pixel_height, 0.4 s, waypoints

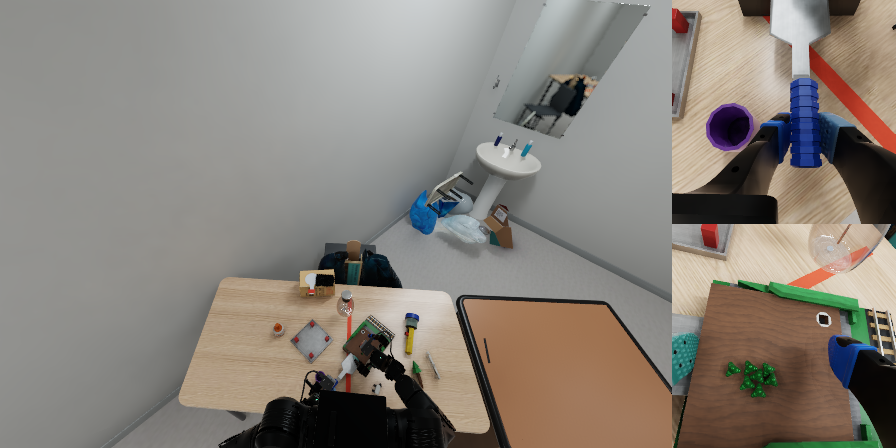R 136 1134 389, -49 60 63, 64 -24 73, 95. L 4 1135 240, 46 71 53, 74 1 -67, 20. Camera 1195, 2 72 70, 100 -2 0

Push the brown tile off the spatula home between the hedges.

R366345059501503496499 L330389059499500501480
